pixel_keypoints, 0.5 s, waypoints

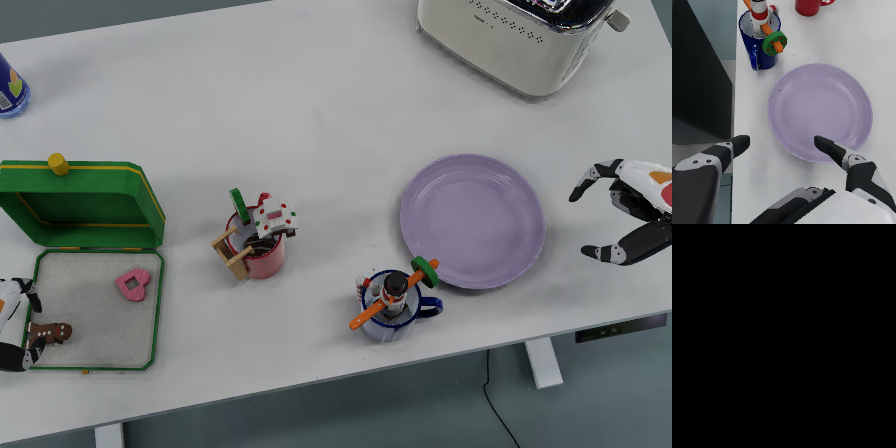R 281 -3 825, -67 32 66, -13 -94 33, 55, tips -7 93 205, -9 170 212, -16 119 145, -37 124 145, -55 128 144. L -377 128 905, 27 33 90, -6 -93 36, 36, tips -16 116 185, -12 180 186, 1 134 131, 21 141 129, 39 150 128. Camera 948, 0 -37 -93

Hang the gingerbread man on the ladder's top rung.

R847439500753546499737448501t500501500i500499500m500500500 L147628529213625527208698524t500500500i500500500
